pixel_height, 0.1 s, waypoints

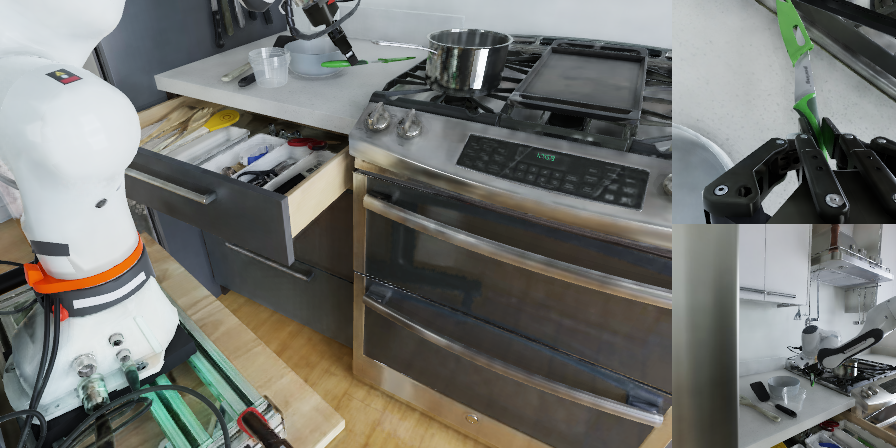R 35 300 1108, 52 85 9, 16 1 -99, 18. Camera 369, -1 59 81, 100 2 0

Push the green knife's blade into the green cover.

R327063068499516501482
